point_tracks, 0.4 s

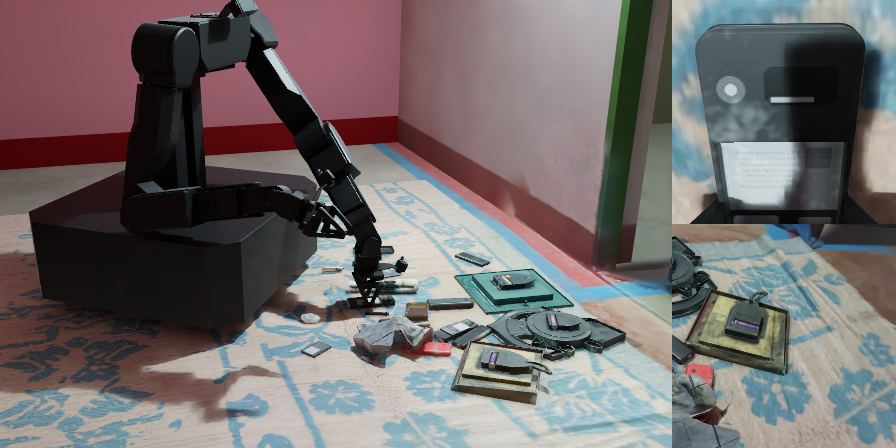R 20 18 1629, 88 44 -17, -22 5 -98, 99. L 84 199 1982, 0 93 36, 18 35 -92, 46. Camera 883, 0 -94 -34
0: (297.3, 208.3, 1.649)
1: (350.5, 230.5, 1.687)
2: (339.4, 234.0, 1.571)
10: (368.1, 257.4, 1.940)
11: (370.2, 304.3, 1.952)
12: (364.7, 293.4, 2.012)

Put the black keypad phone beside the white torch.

0: (297.7, 207.4, 1.651)
1: (350.8, 229.7, 1.688)
2: (339.8, 233.1, 1.572)
10: (368.6, 257.5, 1.938)
11: (370.4, 303.4, 1.956)
12: (365.8, 294.2, 2.006)
